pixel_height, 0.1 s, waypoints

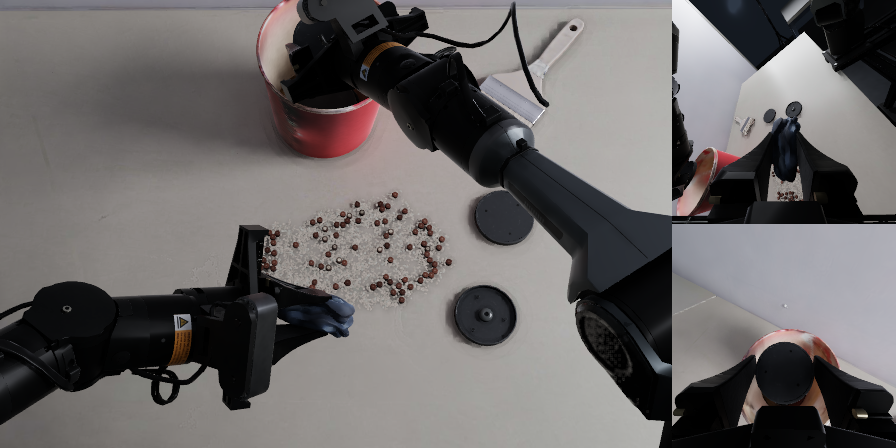R -15 647 502, -44 54 72, 84 -3 53, 74. L -25 654 193, 84 50 21, -13 56 -82, 25. Camera 850, -1 92 40, 100 1 0

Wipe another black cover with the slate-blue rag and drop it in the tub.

R330035191496502500520 L315318205502503497475
